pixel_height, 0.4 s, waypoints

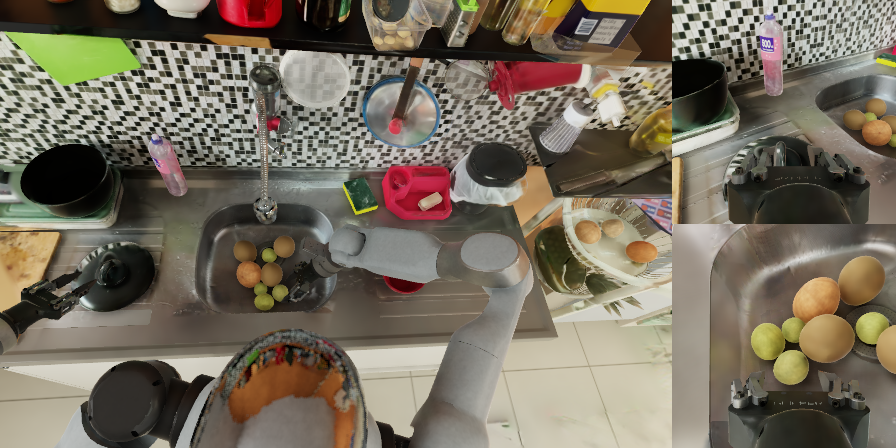R -31 1068 376, -52 85 -9, 12 18 98, 68. L -479 877 321, 35 53 77, 91 0 -41, 40. Camera 1113, 10 87 49, 99 -11 0

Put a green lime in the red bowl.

R279294020500500500499 L085278236500500500499
